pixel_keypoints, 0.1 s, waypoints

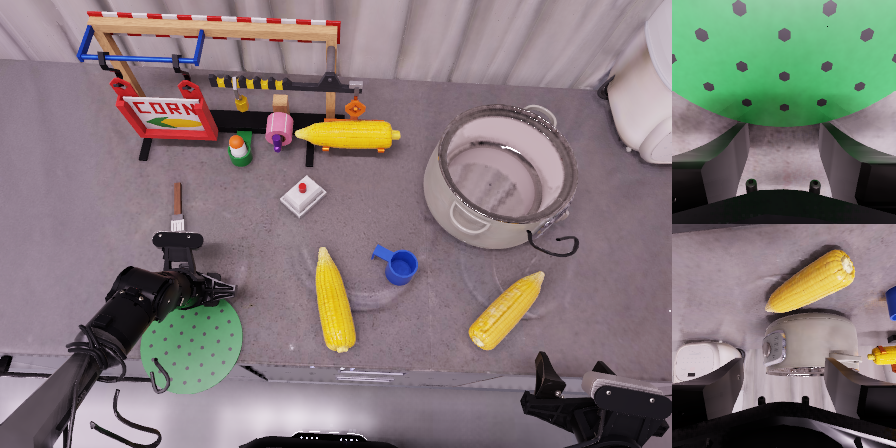R 318 195 581, 11 -49 86, -99 -15 4, 72. L -246 114 773, -1 11 99, -100 -4 -1, 52. Camera 772, 2 -40 -91

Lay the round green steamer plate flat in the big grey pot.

R772841500769724500698706499 L343613512344608510387612510
